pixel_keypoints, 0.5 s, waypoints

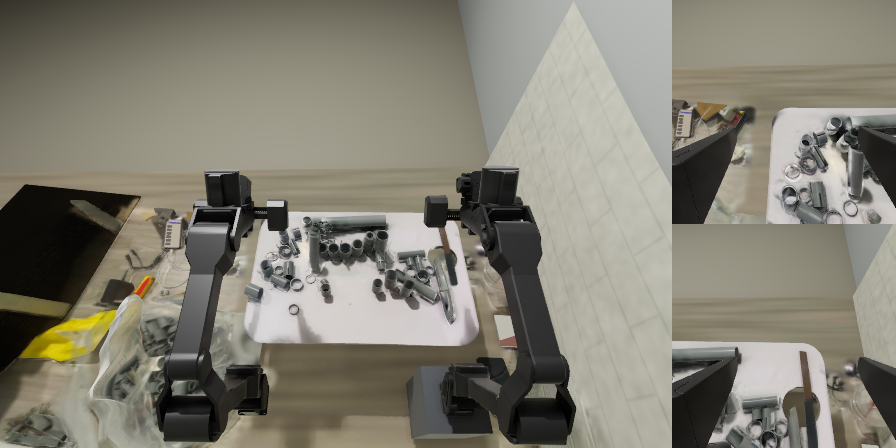R 272 -44 790, 1 -29 96, 100 0 -1, 86. L -190 -36 804, 1 -26 96, 100 1 -1, 86. Camera 914, -2 -54 -84

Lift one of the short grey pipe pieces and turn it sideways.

R578516609533512580576490606
